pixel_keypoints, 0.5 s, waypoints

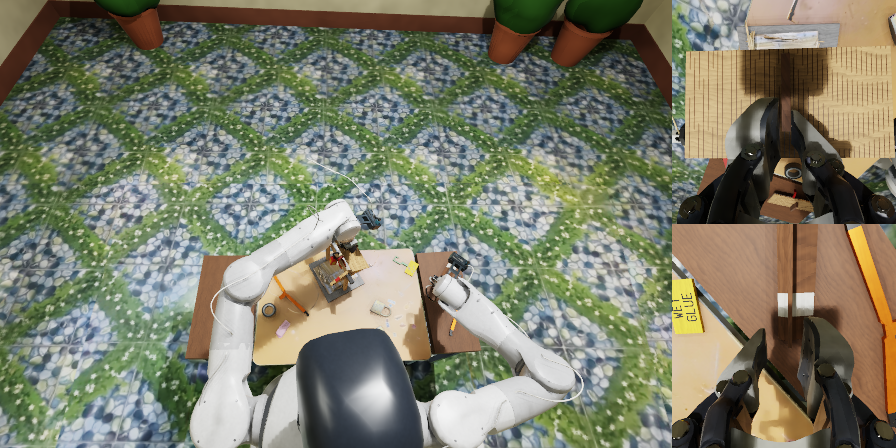R 405 225 1299, 18 3 98, 80 57 -17, 23. L 47 77 1184, 14 37 92, 47 79 -39, 7. Camera 1324, 2 -46 -89

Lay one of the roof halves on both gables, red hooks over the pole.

R608598505600584505613596501 L510516500514536502513530499
